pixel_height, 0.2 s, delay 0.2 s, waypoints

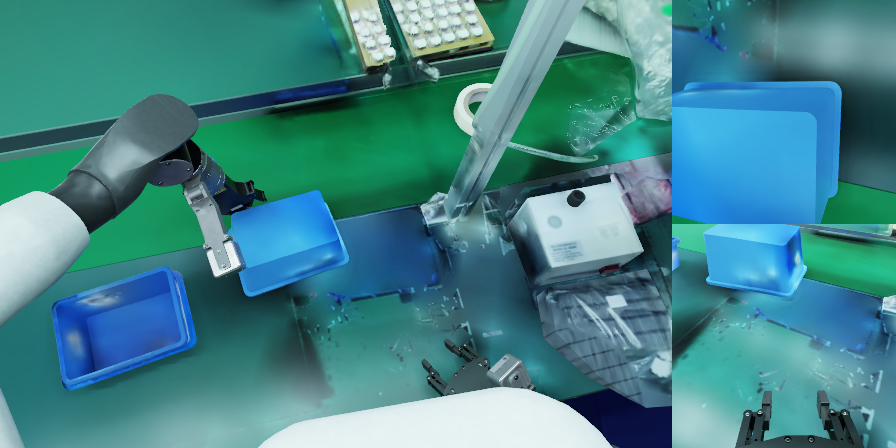R 168 786 148, -58 41 70, 77 0 63, 44. L -161 755 398, 22 96 15, -91 26 -33, 0. Camera 833, 0 90 44, 100 0 0

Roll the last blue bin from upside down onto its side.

R429351047501499501501 L243220077497495499500
